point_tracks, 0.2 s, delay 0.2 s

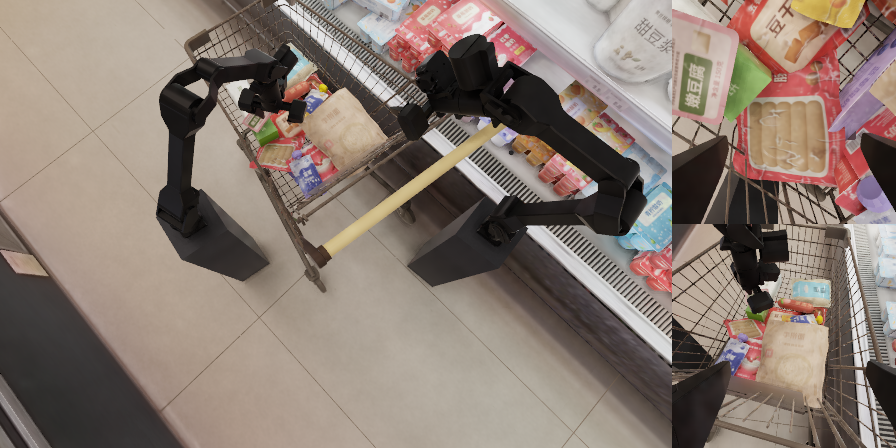R 148 -264 754, -59 -31 75, 63 -75 19, 85. L -179 -314 1102, -2 24 97, 97 23 -4, 78. Camera 1149, 1 -24 -97
0: (457.2, 98.2, 0.664)
1: (392.6, 112.9, 0.744)
2: (423.2, 77.8, 0.764)
10: (270.0, 95.9, 0.986)
11: (292.2, 122.6, 1.100)
12: (260.4, 115.5, 1.104)

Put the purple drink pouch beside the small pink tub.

0: (457.2, 98.2, 0.664)
1: (392.5, 112.9, 0.743)
2: (423.3, 77.7, 0.764)
10: (287.0, 113.8, 0.965)
11: (308.5, 135.1, 1.083)
12: (275.0, 135.9, 1.081)
